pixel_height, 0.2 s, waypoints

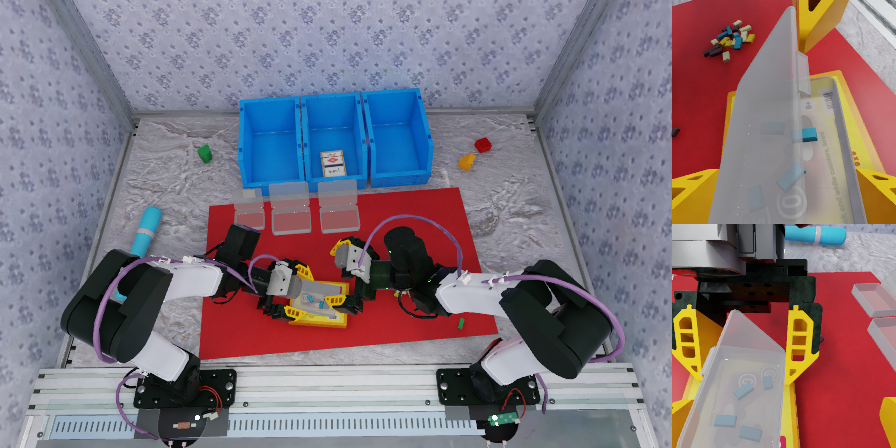R -11 851 373, -91 39 15, 12 -12 99, 93. L -75 905 350, 87 48 -10, -19 14 -97, 68. Camera 950, -1 86 50, 100 1 0

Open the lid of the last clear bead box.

R337265105505509498501 L304295045500500500497
